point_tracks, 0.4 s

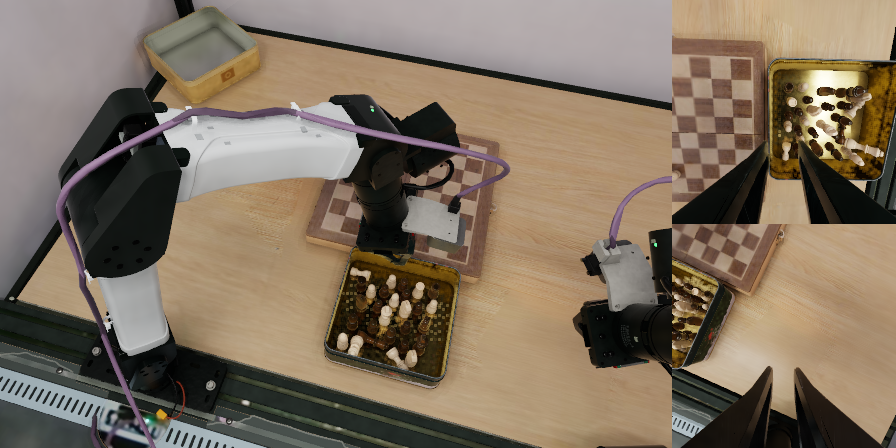R 316 126 618, -7 14 99, 99 -13 9, 20. L 88 38 709, 26 57 78, -22 82 -52, 27. Camera 725, 0 -52 -85
0: (658.6, 332.9, 0.499)
1: (574.9, 327.7, 0.616)
2: (605.0, 322.9, 0.619)
10: (382.0, 200.0, 0.615)
11: (395.3, 265.1, 0.696)
12: (400.5, 236.9, 0.721)

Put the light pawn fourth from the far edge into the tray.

0: (658.5, 332.8, 0.499)
1: (574.9, 327.7, 0.616)
2: (604.8, 322.8, 0.619)
10: (363.3, 154.8, 0.637)
11: (389.4, 214.4, 0.726)
12: (372.8, 182.7, 0.756)
